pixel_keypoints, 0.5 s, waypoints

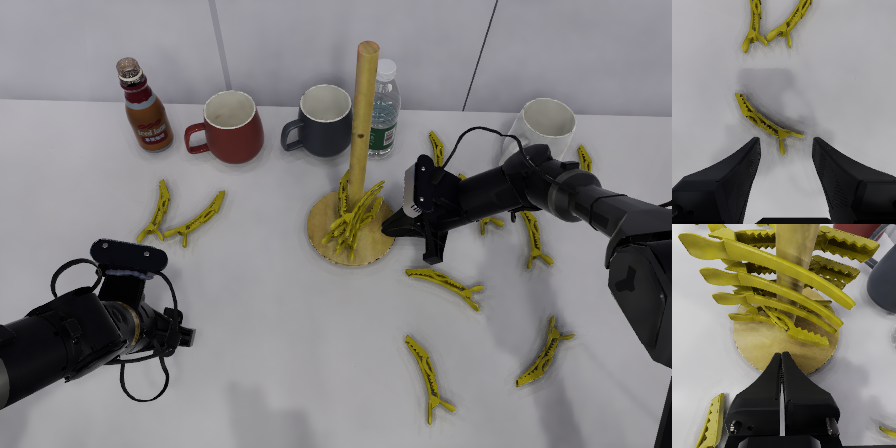R 82 6 790, -73 28 62, 9 -86 50, 0. L -239 125 681, -8 14 99, 98 19 6, 54. Camera 695, 2 -53 -85

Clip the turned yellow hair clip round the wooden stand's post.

R627479514557526514558509514 L304668494346635503285677479
